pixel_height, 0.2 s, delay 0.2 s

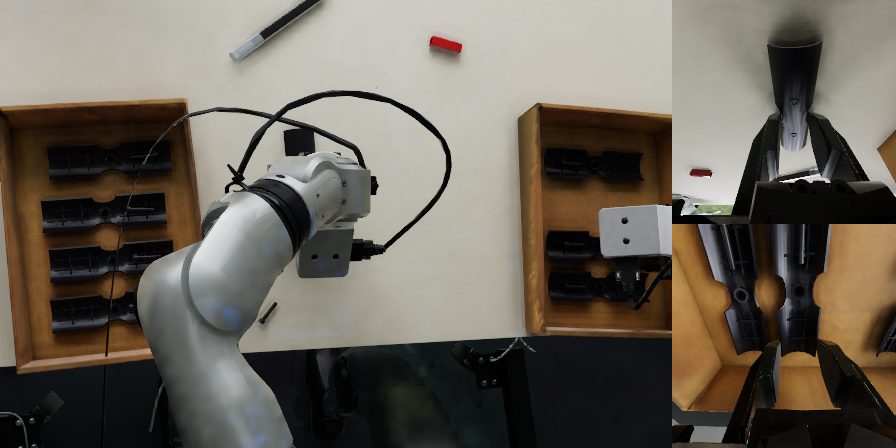R 522 823 100, 2 100 -2, -2 2 100, 32. L 147 834 156, -1 98 19, -100 0 -4, 25. Camera 847, 21 97 13, 98 -21 0

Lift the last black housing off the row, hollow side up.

R638245022500502501515 L305188009499500500488
